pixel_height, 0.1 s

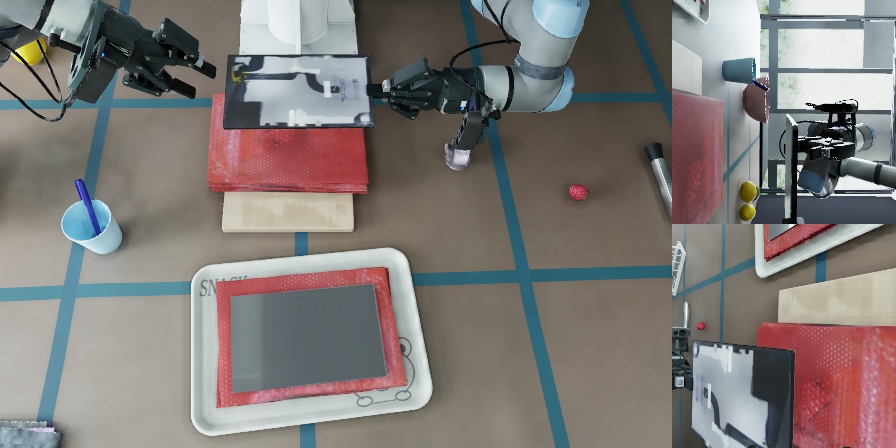R -187 599 516, 75 66 3, -66 75 -3, 60. L 91 622 527, -100 2 -3, -2 -100 0, 4. Camera 799, 4 91 41, 100 -5 0

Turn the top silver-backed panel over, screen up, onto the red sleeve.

R196072223501500485499 L374084197499499512496
